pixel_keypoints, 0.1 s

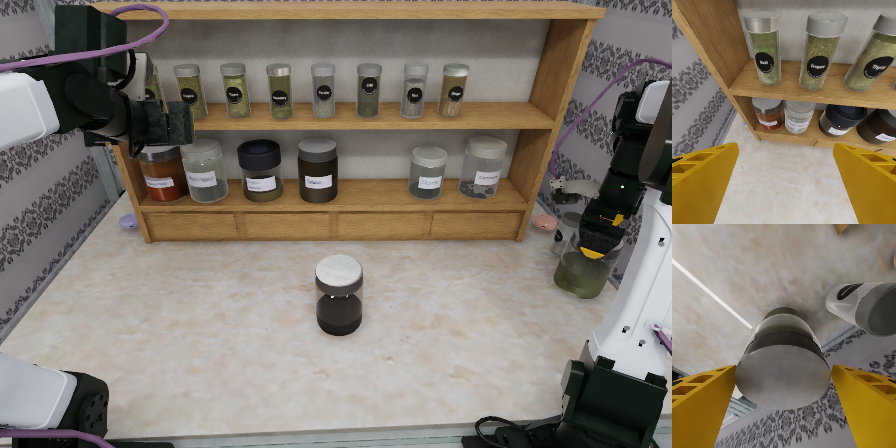R 474 28 699, 0 83 55, 65 -42 63, 93. L -296 -149 613, -12 -10 99, 99 -7 12, 92. Camera 530, 0 -82 -57

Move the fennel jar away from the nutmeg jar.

R782452526747559532764512528 L282339500353358501275362500
